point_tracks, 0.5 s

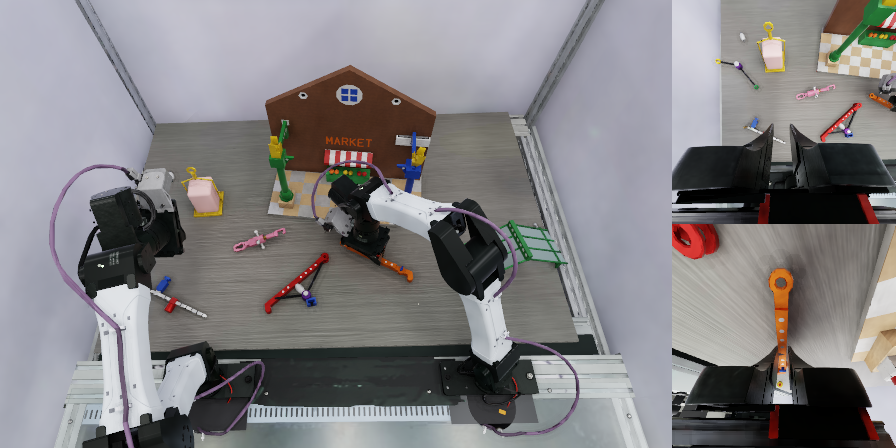R 102 85 1037, 2 51 86, 47 -76 44, 12. L -321 20 838, 1 -33 94, 100 -2 -2, 22. Camera 966, -2 -50 -87
0: (380.5, 234.5, 0.934)
1: (374.1, 263.2, 1.030)
2: (379.6, 253.0, 1.044)
10: (150.5, 258.0, 0.725)
11: (186.7, 233.6, 0.838)
12: (165.8, 234.1, 0.838)

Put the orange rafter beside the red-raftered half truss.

0: (380.5, 236.2, 0.944)
1: (375.1, 262.9, 1.042)
2: (378.5, 256.5, 1.051)
10: (150.5, 258.0, 0.725)
11: (186.7, 233.7, 0.838)
12: (165.7, 234.1, 0.838)
